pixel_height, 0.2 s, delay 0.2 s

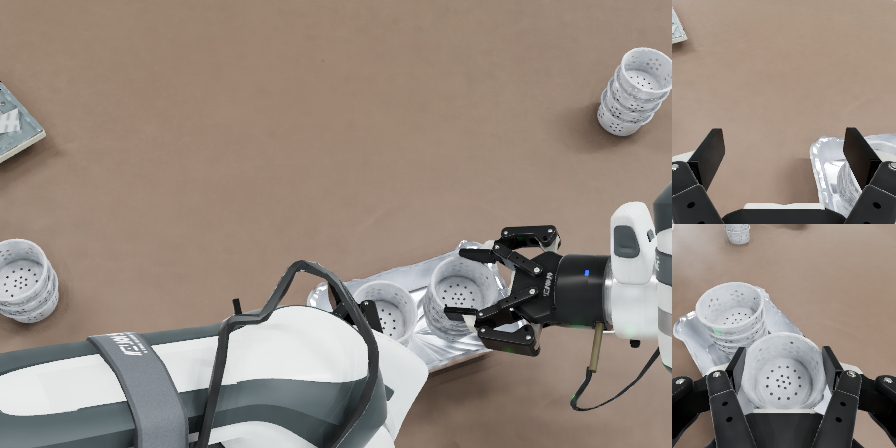R 186 770 351, -82 51 26, 30 -1 95, 70. L -3 690 296, -19 55 82, 98 1 22, 88. Camera 867, 6 88 48, 100 -7 0

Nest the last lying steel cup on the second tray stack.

R459285099500500500460 L284298177500500500499
